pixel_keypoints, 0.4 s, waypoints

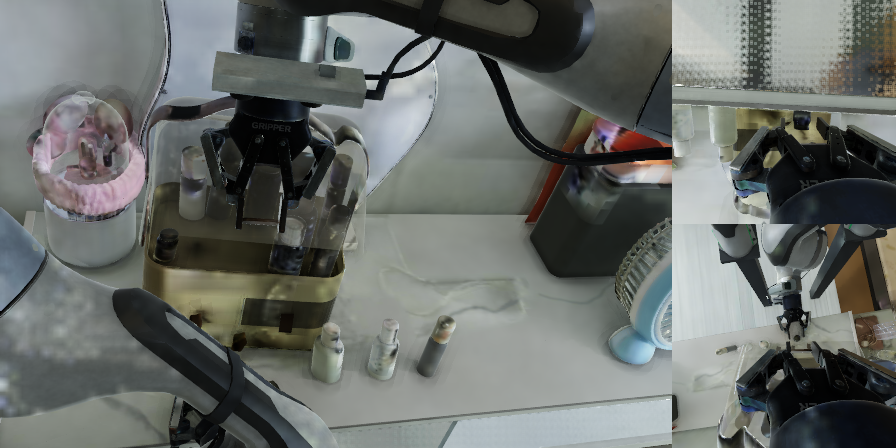R -80 -5 717, -14 93 33, -98 -9 -16, 41. L -142 194 849, -25 -43 87, -97 7 -25, 58. Camera 751, 19 -73 -66

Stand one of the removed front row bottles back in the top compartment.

R438324501435490498416488506 L418847424368744433438731435
